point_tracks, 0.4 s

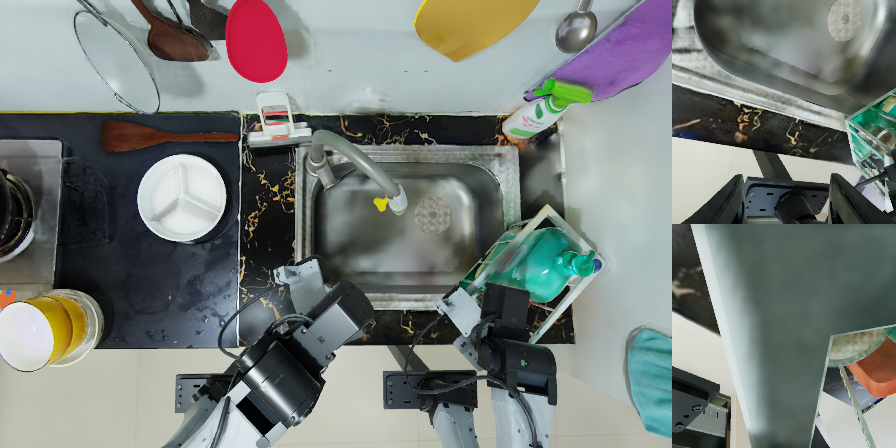R 286 210 736, 24 11 96, 71 -70 -10, 4. L 9 140 614, 30 -7 95, 85 -43 -30, 42. Camera 873, 2 -8 -100
0: (490.4, 342.6, 0.620)
1: (476.3, 334.5, 0.737)
2: (485.4, 326.2, 0.735)
10: (315.4, 335.2, 0.500)
11: (357.8, 302.4, 0.604)
12: (325.5, 315.9, 0.623)

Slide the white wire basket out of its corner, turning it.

0: (465.3, 339.5, 0.627)
1: (454.2, 334.4, 0.744)
2: (462.0, 328.0, 0.742)
10: (315.3, 335.1, 0.500)
11: (357.6, 302.3, 0.604)
12: (325.6, 315.7, 0.623)
